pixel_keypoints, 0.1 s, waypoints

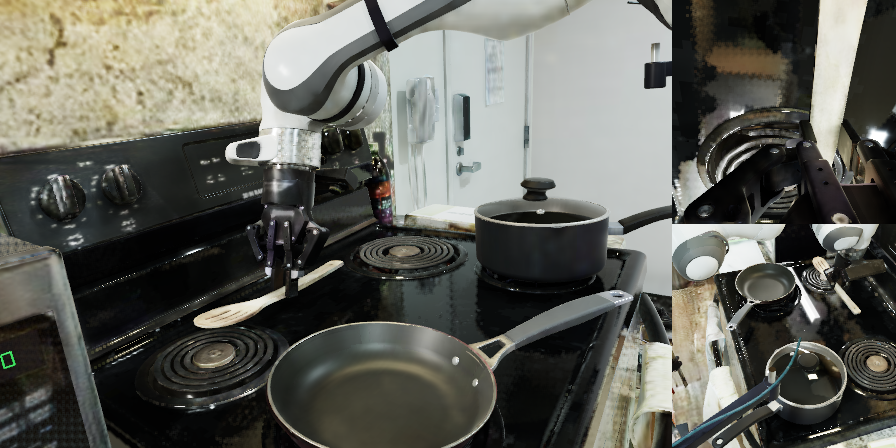R -74 89 649, -4 100 3, 85 5 -52, 23. Camera 364, -9 -96 -26

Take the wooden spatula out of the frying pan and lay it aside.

R445508525437627519448630537
